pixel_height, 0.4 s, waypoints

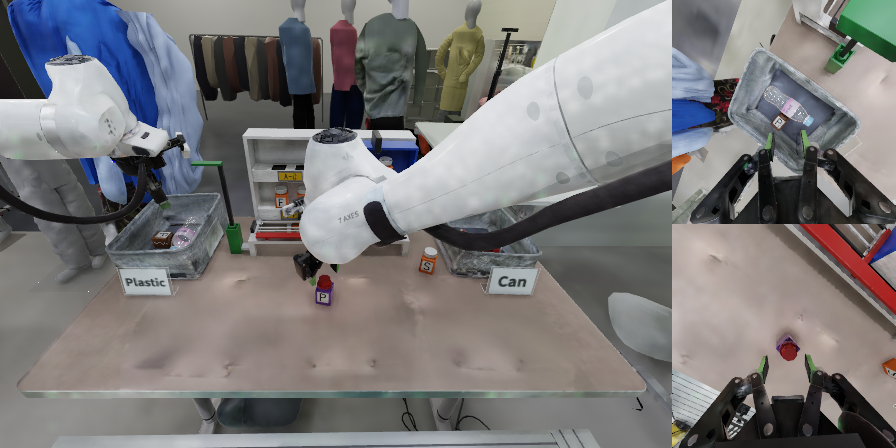R -19 467 493, -5 98 17, 77 -7 63, 63. L -448 378 667, -1 95 32, 65 25 -72, 45. Camera 561, 1 55 83, 100 -2 0

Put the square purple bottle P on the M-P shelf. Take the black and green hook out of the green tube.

R323281087540529511499 L173205186531459492499
